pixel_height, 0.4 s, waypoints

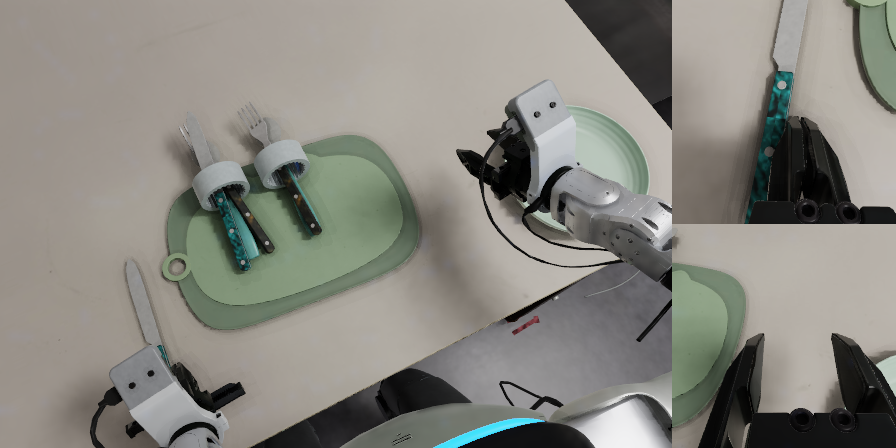R 174 571 327, -48 50 72, 83 1 55, 44. L -190 664 72, -38 66 65, 87 0 50, 0. Camera 675, 0 93 37, 100 0 0

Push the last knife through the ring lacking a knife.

R479145104 L172364044502503497500
